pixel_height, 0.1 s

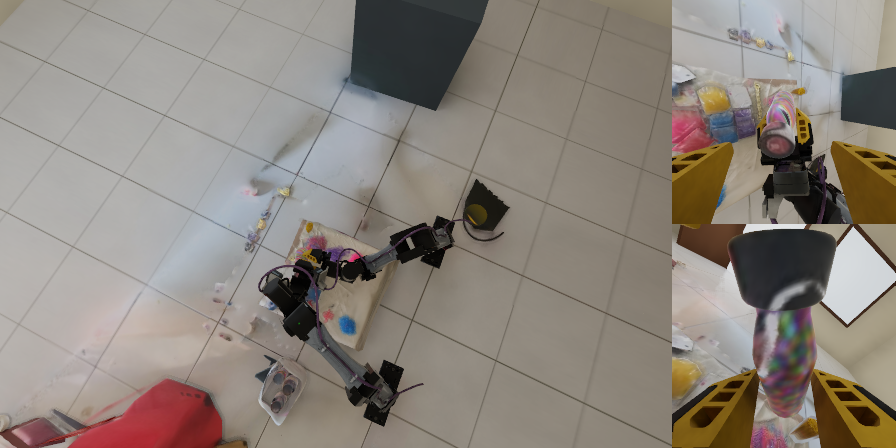R -107 1137 159, -96 -3 27, 23 -62 75, 47. L -118 1050 98, -5 79 62, 34 -57 75, 92. Camera 1285, 1 97 25, 100 -1 0

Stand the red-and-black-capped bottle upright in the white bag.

R304261151500500501456 L298275221500500499501
